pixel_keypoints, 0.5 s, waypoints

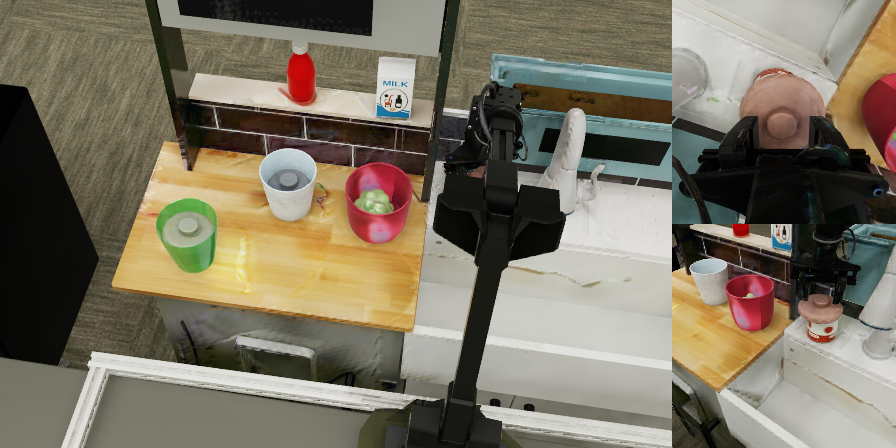R 184 -65 1098, -4 47 88, -97 20 -15, 40. Camera 1091, 0 -58 -82

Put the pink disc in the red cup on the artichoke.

R658351503659423502620434503
